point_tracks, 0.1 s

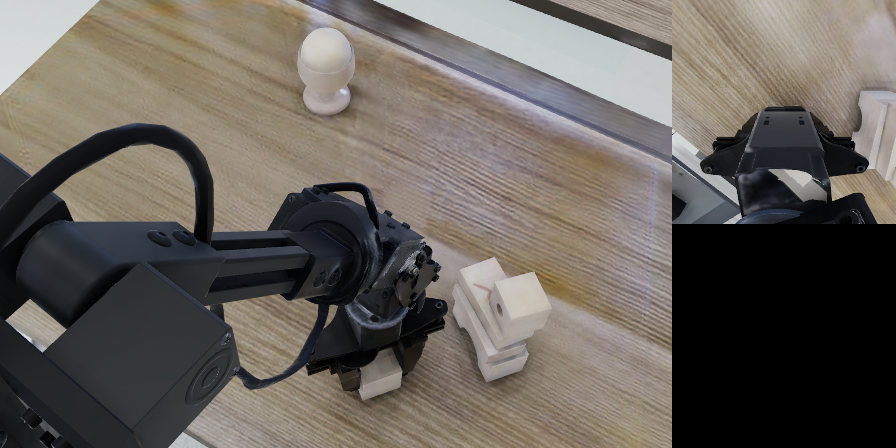R 27 98 619, 1 53 85, 94 -30 17, 29. Camera 602, 0 -53 -85
0: (378.8, 281.5, 0.517)
1: (341.7, 373.0, 0.614)
2: (405.9, 350.6, 0.623)

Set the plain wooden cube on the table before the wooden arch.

0: (376.8, 285.8, 0.520)
1: (347.0, 374.3, 0.618)
2: (395.4, 357.0, 0.625)
